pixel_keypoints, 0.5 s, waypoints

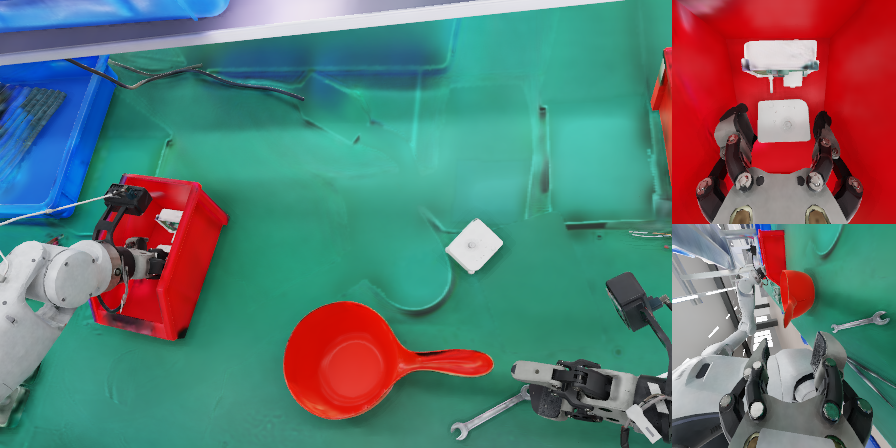R 215 173 672, -79 -5 61, 52 47 71, 60. L -287 57 1029, 38 -4 92, 92 12 -37, 83. Camera 857, -30 -41 -86

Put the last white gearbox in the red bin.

R809769500681716502700745498 L236541379326530388270515395
